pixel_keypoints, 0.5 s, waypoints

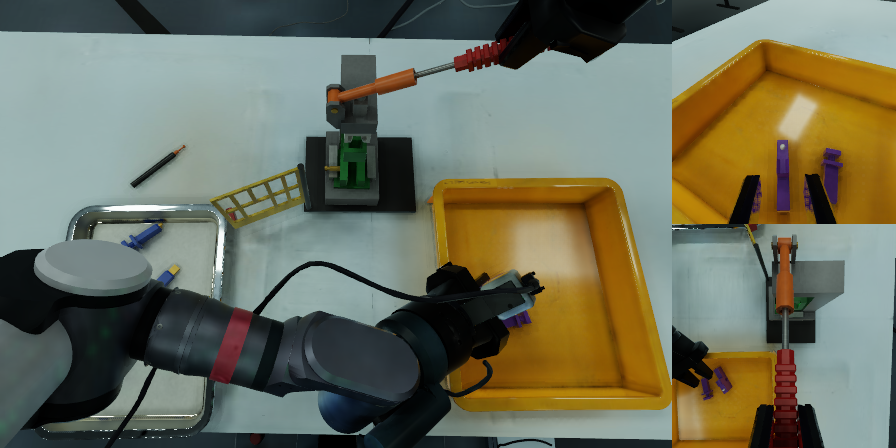R 166 -169 343, -31 27 91, 1 -96 29, 16. L 212 97 514, 75 -26 60, 48 84 -25, 31. Camera 612, 1 -29 -96

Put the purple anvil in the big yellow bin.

R799094516667248518665222504 L600659500662630499639578501
